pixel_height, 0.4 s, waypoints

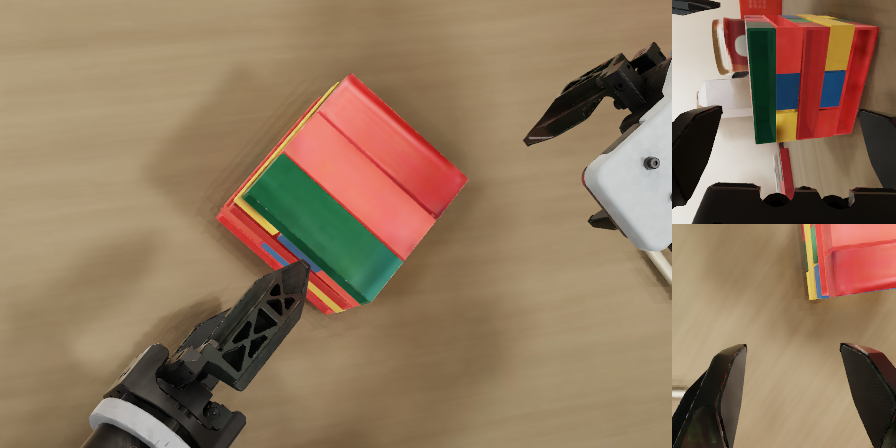R 315 584 135, -30 93 -20, -67 -6 74, 51. L 155 637 66, 62 22 75, -14 98 -17, 82. Camera 703, 29 94 16, 96 -29 0

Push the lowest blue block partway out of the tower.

R482107115520489486494 L264300068500500499500
